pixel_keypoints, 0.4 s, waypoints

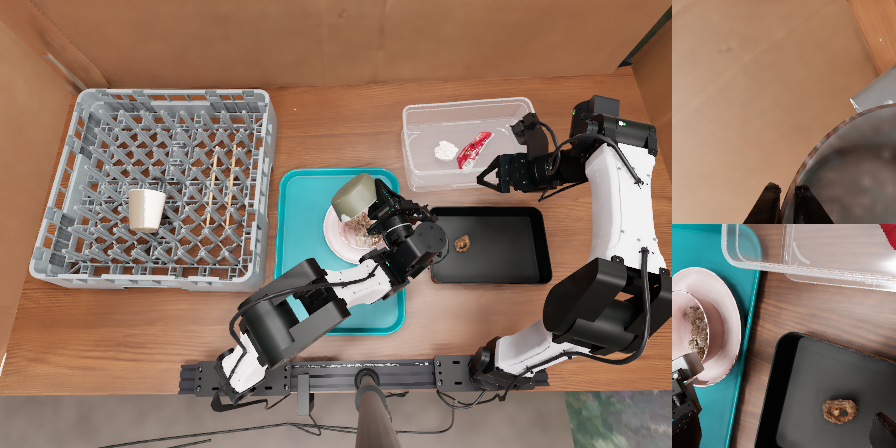R 314 -87 763, -47 7 88, 88 -5 48, 68. L 86 -80 801, -33 -86 39, -52 51 68, 8. Camera 914, -3 -32 -95

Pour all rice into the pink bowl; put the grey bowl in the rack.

R717416500642434498674434502 L563526507537454503543446511
